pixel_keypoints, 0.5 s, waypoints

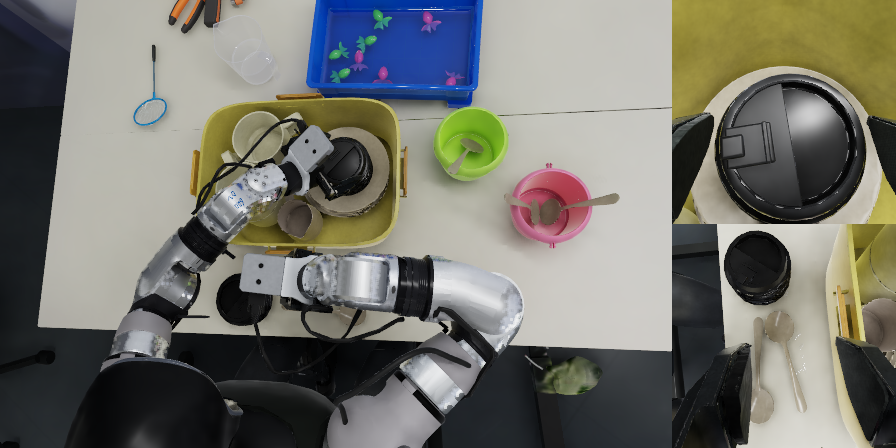R -71 82 709, -44 11 89, 8 -98 16, 51. L 9 -108 802, 74 -35 58, 56 79 -24, 83. Camera 874, -18 -16 -97

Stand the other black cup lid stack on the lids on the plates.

R465620575428671552430571559 L443428468522433468484358472
